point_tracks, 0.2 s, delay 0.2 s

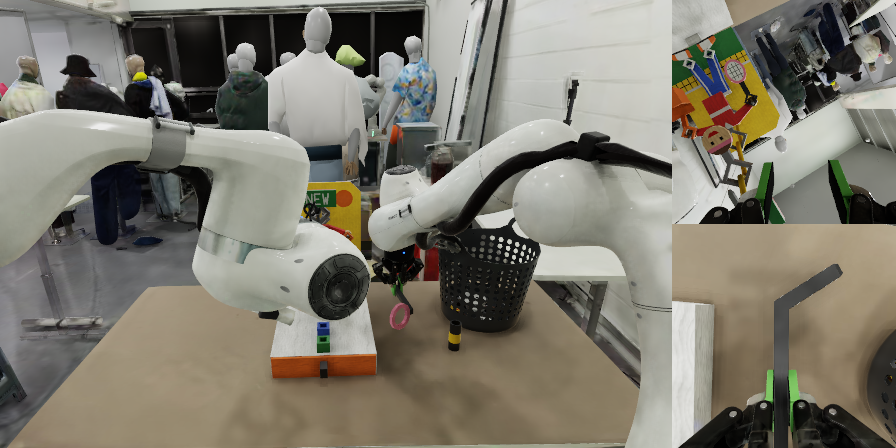R 160 171 1090, 3 84 54, 99 -10 9, 13. L -104 5 712, -30 -14 94, -90 -30 -33, 47. Camera 611, -2 -94 -34
0: (398.9, 252.2, 1.025)
1: (390.5, 289.4, 1.088)
2: (402.7, 288.0, 1.091)
10: (289.1, 239.6, 0.599)
11: (257.3, 221.3, 0.701)
12: (293.9, 232.8, 0.723)

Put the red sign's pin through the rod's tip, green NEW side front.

0: (399.7, 251.5, 0.918)
1: (379.2, 291.9, 0.973)
2: (387.3, 293.7, 0.976)
10: (269.5, 237.9, 0.613)
11: (234.9, 239.3, 0.712)
12: (272.1, 231.2, 0.736)
